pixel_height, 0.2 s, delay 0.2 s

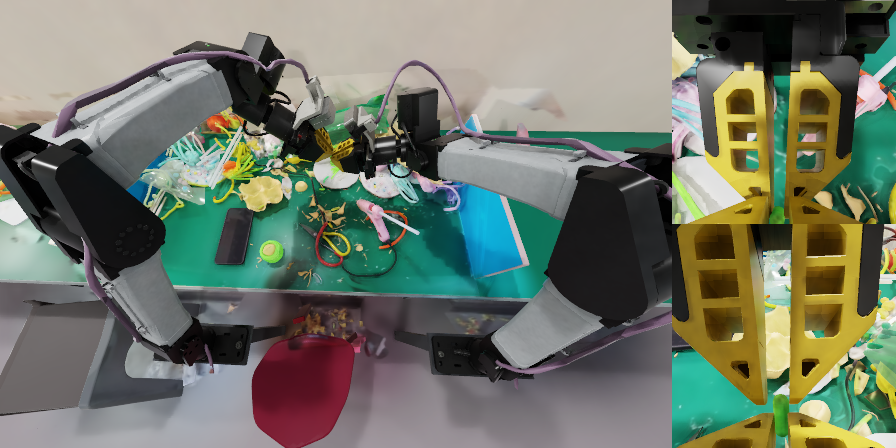R -7 375 337, -96 27 9, 10 2 99, 5. L -26 353 338, 79 61 -8, -9 -1 -100, 8. Camera 550, -2 91 42, 100 2 0

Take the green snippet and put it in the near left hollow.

R336158175499500500495 L327151195500500500493
